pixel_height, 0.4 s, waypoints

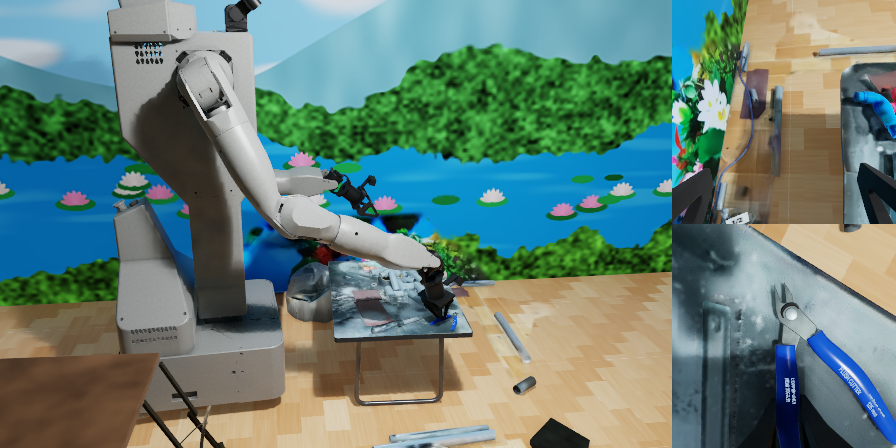R 332 919 1670, 27 94 19, 56 0 -83, 15. L 144 744 2199, 75 62 21, 15 15 -98, 89. Base. Camera 936, 0 34 94, 100 0 0

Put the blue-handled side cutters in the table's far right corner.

R442316018500500500511 B500500500
